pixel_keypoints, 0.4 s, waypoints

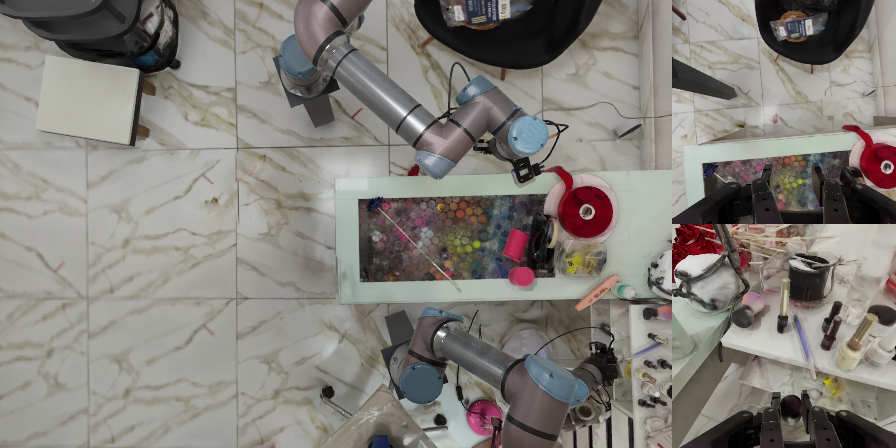R 816 391 1923, 66 -18 73, 31 95 -5, 24. L 388 -178 1564, 4 -1 100, 100 8 -4, 43. Camera 1981, -4 1 -100

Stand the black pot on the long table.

R741709414748674424752683424 L670383500673392500644389500
